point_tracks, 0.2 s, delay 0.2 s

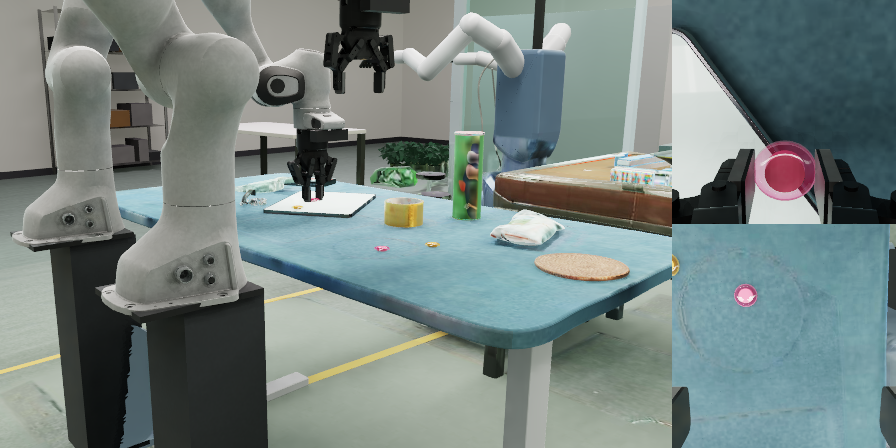R 43 -244 1192, 0 97 22, -79 14 -60, 85. L -55 -74 1578, 1 97 22, -78 14 -61, 27. Camera 326, 0 -98 -22
0: (360.5, 20.9, 1.165)
1: (381.2, 89.5, 1.224)
2: (337.1, 90.3, 1.160)
10: (312.4, 143.2, 1.551)
11: (305.1, 194.4, 1.563)
12: (320.9, 192.1, 1.592)

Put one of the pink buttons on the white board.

10: (316.9, 142.8, 1.602)
11: (314.0, 191.7, 1.622)
12: (320.6, 190.9, 1.634)
